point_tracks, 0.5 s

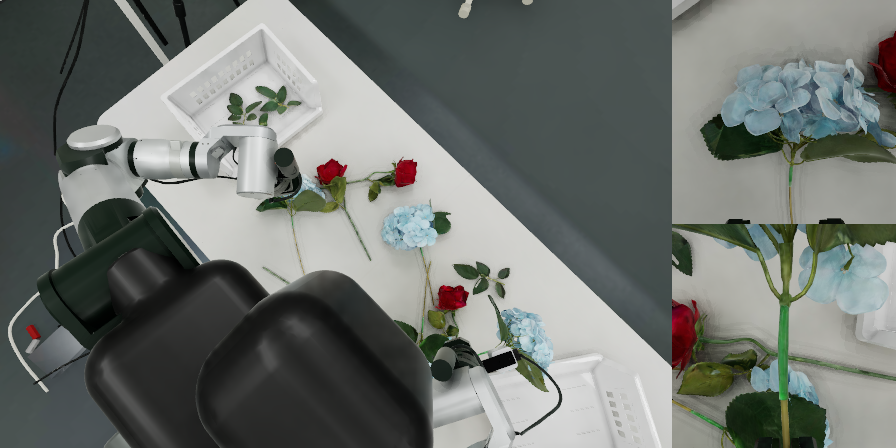R 285 305 829, 36 9 93, 33 92 -22, 3. L -139 -86 897, 0 10 100, 99 -16 1, 27. Camera 1056, 0 -18 -98
0: (460.5, 376.0, 0.718)
1: (461.3, 355.6, 0.832)
2: (465.5, 365.9, 0.826)
10: (269.3, 177.4, 0.777)
11: (287.9, 186.8, 0.897)
12: (268.6, 189.9, 0.896)

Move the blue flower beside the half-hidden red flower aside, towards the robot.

0: (449.7, 385.0, 0.716)
1: (454.7, 366.1, 0.827)
2: (457.3, 375.5, 0.822)
10: (269.3, 177.4, 0.777)
11: (287.6, 186.9, 0.897)
12: (269.0, 189.9, 0.896)
